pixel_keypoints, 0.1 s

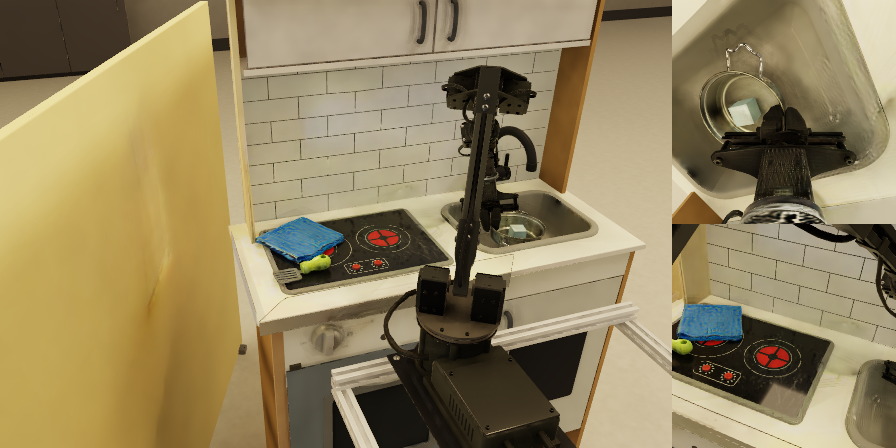R 282 0 1095, 19 87 45, -96 7 28, 6. Camera 528, 0 -87 -49

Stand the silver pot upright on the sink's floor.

R649422506661510508650511506
